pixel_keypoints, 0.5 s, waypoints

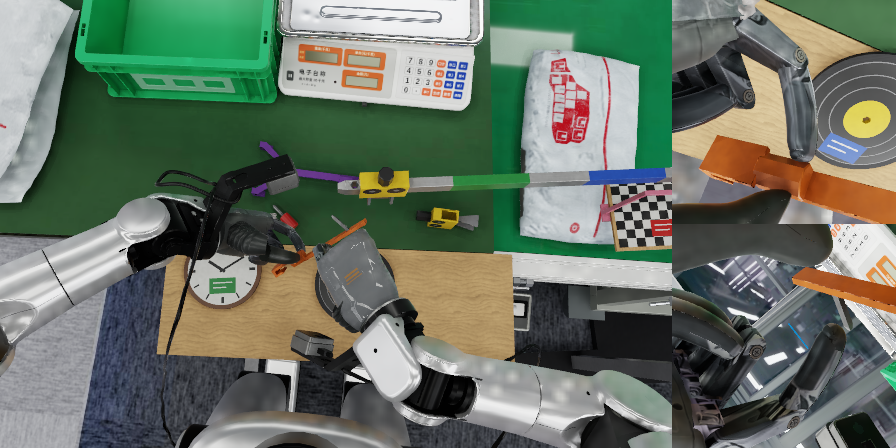R 4 54 736, 23 -37 90, -55 -81 -19, 33, tips 69 134 109, 68 147 132, 26 100 80, 22 99 84, 8 124 87. L -51 45 783, 81 59 6, -16 32 -94, 14, tips 37 -137 103, 22 -133 144, -11 -109 87, -17 -112 85, -26 -133 88. Camera 908, 0 -20 -98

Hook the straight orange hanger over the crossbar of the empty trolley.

R467632515506582507486540508t500500500i500500500 L397473500463549509466541492t500500500
